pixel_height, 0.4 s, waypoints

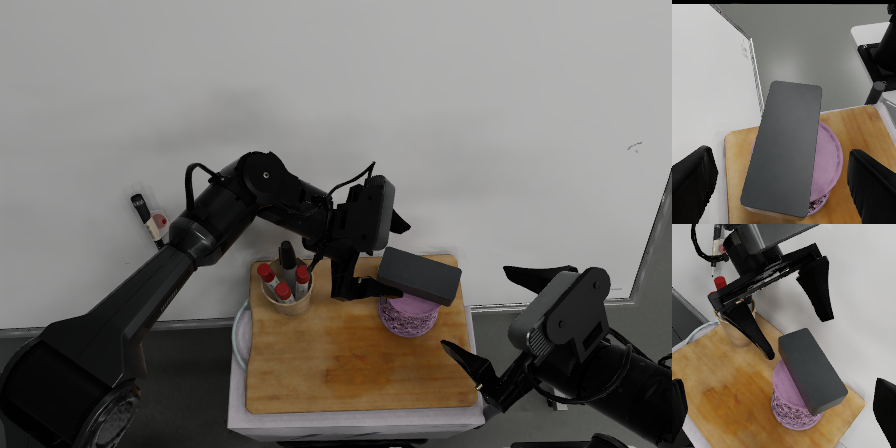R 145 536 151, -55 58 60, 72 -3 69, 100. L 65 638 250, 79 61 -8, -17 9 -98, 78. Camera 813, -2 90 43, 100 2 0

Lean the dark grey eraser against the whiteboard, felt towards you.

R485312276500500500500 L429277134491511503501
